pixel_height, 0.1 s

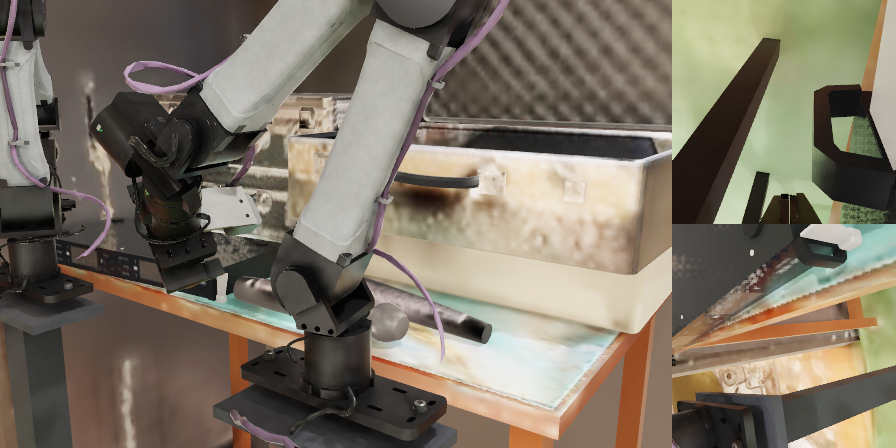R -199 204 775, -20 59 78, 41 78 -48, 90. L -504 286 1063, -2 100 -9, 52 9 85, 0. Camera 309, 0 22 98, 100 0 0

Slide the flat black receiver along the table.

R176248105 L062243026508507498500
